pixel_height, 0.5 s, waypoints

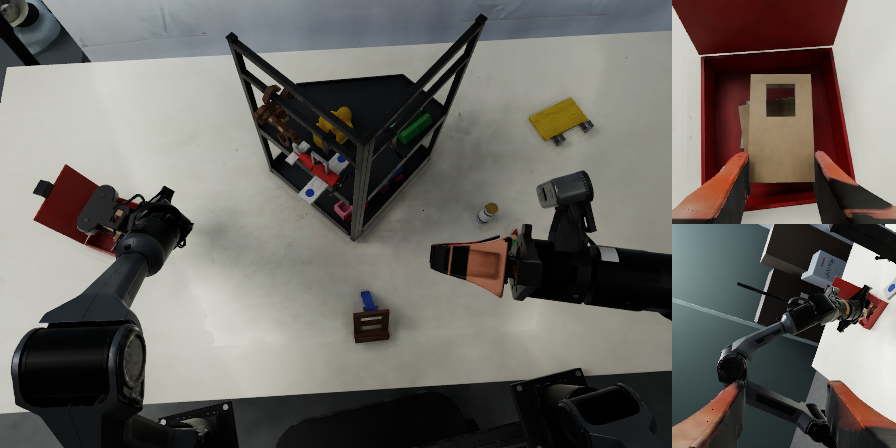R 105 469 121, -97 17 17, 22 93 30, 54. L -361 819 259, -49 83 26, 42 -3 91, 39. Camera 874, -1 95 31, 100 1 0

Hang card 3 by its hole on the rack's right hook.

R443256405500500500518 L196223093531530469494
